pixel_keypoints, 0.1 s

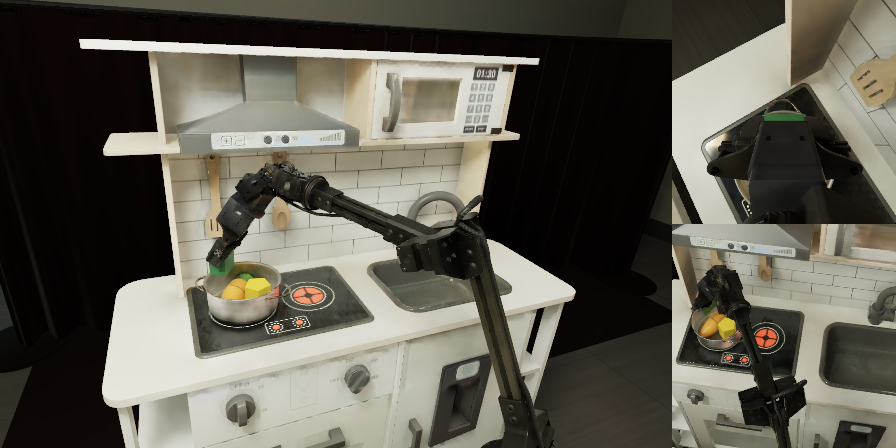R -178 44 654, -59 71 39, 15 -38 91, 36. Camera 403, 4 -92 -39

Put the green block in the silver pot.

R426475511381567518393547503
